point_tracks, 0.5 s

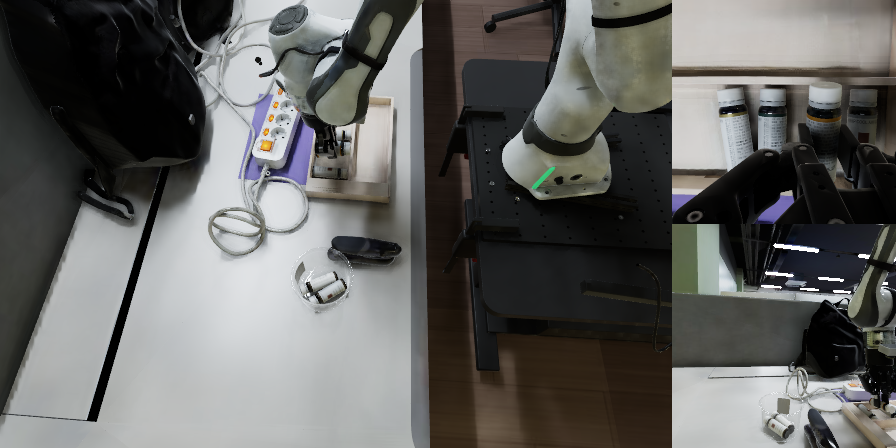R -8 -167 1007, 20 46 87, -9 89 -45, 23. Camera 875, -1 -45 -89
0: (320.1, 113.8, 0.903)
1: (333.3, 141.8, 1.017)
2: (331.5, 157.5, 0.997)

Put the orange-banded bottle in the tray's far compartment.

0: (316.9, 117.7, 0.915)
1: (330.1, 149.0, 1.023)
2: (329.3, 156.2, 1.014)
